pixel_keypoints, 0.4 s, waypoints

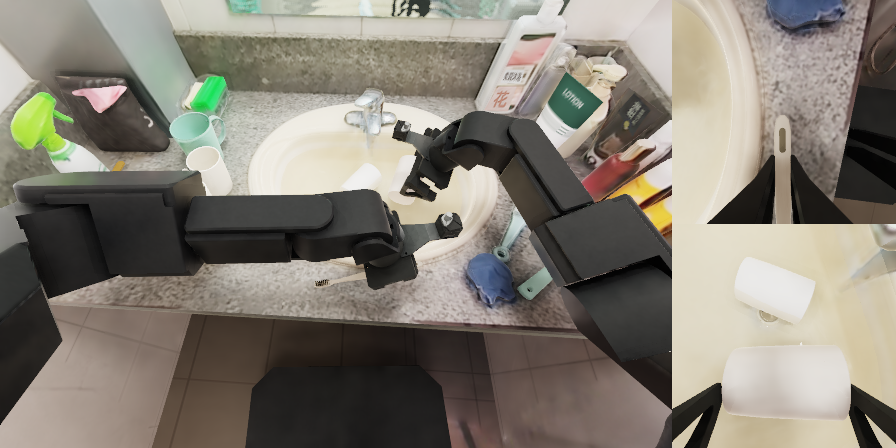R 161 -106 630, -36 18 92, 39 -86 32, 92. L 102 69 487, 42 41 81, 15 85 -51, 11. Base. Camera 528, -1 -50 -87

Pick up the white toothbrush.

R617390499568456501584395497 L540520497564572501560551495 B500500500
